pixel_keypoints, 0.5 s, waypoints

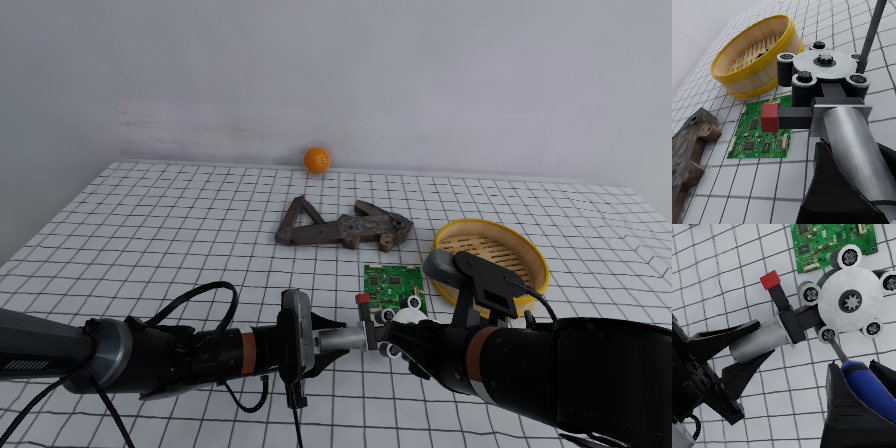R 101 152 363, -21 33 92, 92 38 7, 20. L 4 167 443, 84 8 53, 11 94 -33, 29. Camera 512, 4 -73 -68

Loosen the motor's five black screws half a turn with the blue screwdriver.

R649700519576687513591695510 L423688498503683511502660490
